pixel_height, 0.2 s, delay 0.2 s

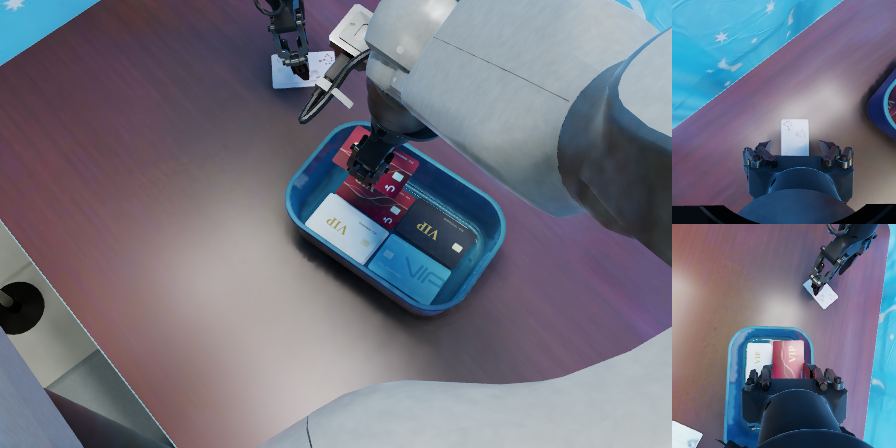R 46 740 382, -9 98 18, 58 -9 81, 53. L -42 800 572, 17 98 1, 8 0 -100, 83. Camera 846, 0 93 38, 100 0 0

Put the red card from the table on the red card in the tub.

R376177062500503500489 L303057030500500500501
